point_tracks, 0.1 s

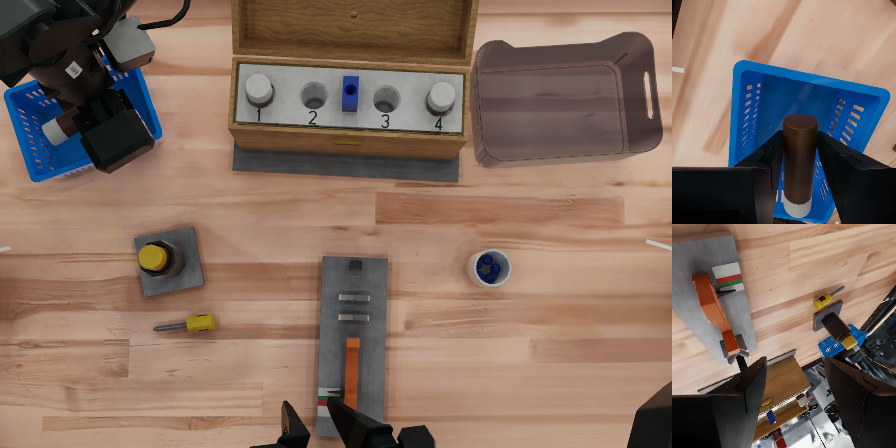R -24 182 717, -38 -52 77, -89 -2 -45, 44. L -257 -134 804, -2 12 99, 52 85 -9, 26. Camera 858, 0 -11 -99
0: (360.3, 510.3, 0.625)
1: (340.2, 406.8, 0.731)
2: (281.2, 412.9, 0.702)
10: (64.3, 65.8, 0.685)
11: (112.6, 119.7, 0.802)
12: (92.2, 85.2, 0.806)

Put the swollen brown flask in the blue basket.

0: (360.5, 510.2, 0.625)
1: (340.6, 406.7, 0.731)
2: (281.1, 412.9, 0.702)
10: (70.6, 70.7, 0.699)
11: (111.3, 113.3, 0.817)
12: (102.4, 98.5, 0.819)
